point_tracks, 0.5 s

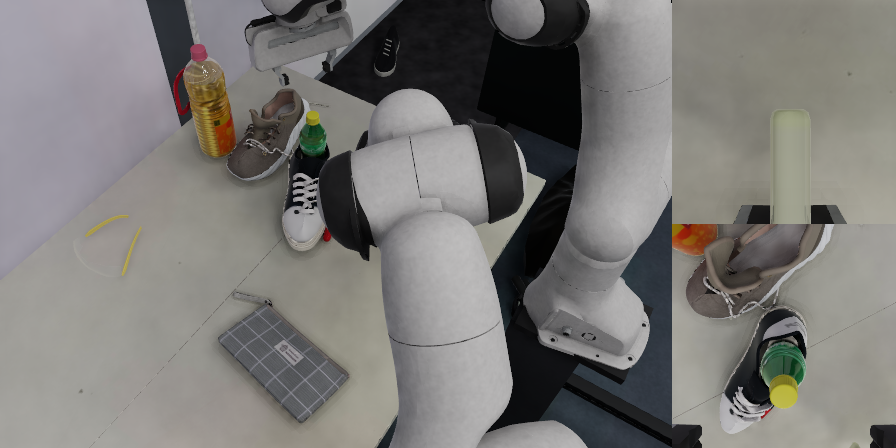R -58 -293 1183, 10 75 65, 90 -35 27, 78. L 181 9 1255, 1 61 79, 100 0 -1, 14. Camera 1043, -1 -61 -79
0: (297.3, 11.8, 1.105)
1: (282.5, 79.8, 1.170)
2: (328.6, 65.3, 1.196)
10: (431.4, 190.0, 1.160)
11: (432.9, 228.3, 1.255)
12: (416.2, 228.3, 1.255)

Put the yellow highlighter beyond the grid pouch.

0: (297.3, 11.8, 1.105)
1: (282.5, 79.8, 1.170)
2: (328.6, 65.4, 1.196)
10: (367.9, 200.1, 1.097)
11: (373.2, 238.7, 1.193)
12: (359.2, 241.0, 1.190)
